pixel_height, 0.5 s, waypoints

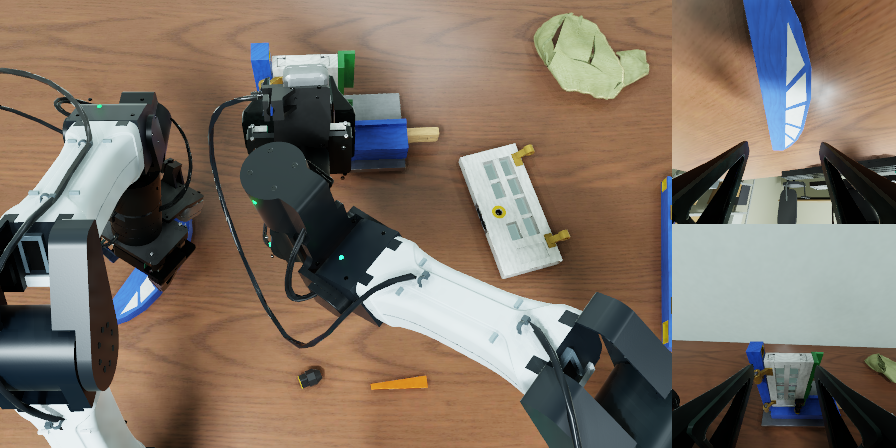R -39 645 388, -4 17 99, 100 1 4, 61. L -247 842 250, -18 94 -29, 86 0 -52, 71. Camera 901, 0 94 34, 100 0 0

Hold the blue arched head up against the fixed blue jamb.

R299089256500500500499 L140275044499500500499
